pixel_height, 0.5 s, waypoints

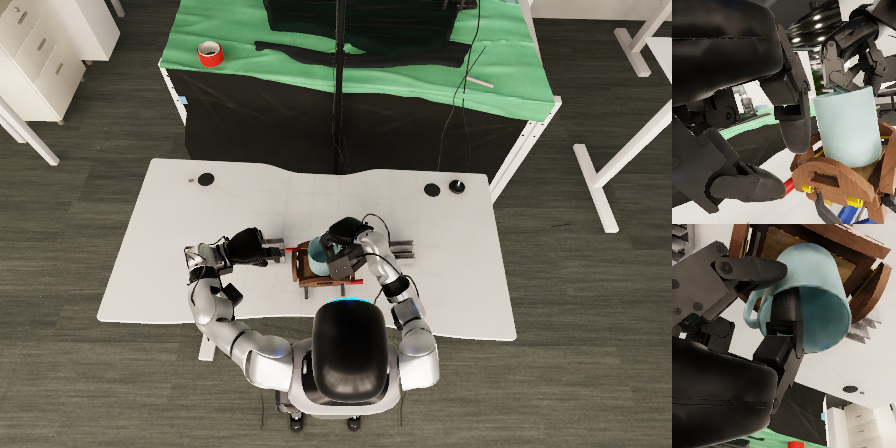R 20 922 425, -16 97 -20, -81 -1 58, 3, tips 5 79 127, 4 90 122, -44 44 62. L -147 941 426, 44 85 30, -88 48 -6, 24, tips 17 -65 130, 16 -94 132, -33 -36 59. Camera 1129, 2 87 50, 100 -2 0

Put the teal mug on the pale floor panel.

R335258206500500500528t499494502i499505502 L276259188499499500507t500499500i500501500m500500500
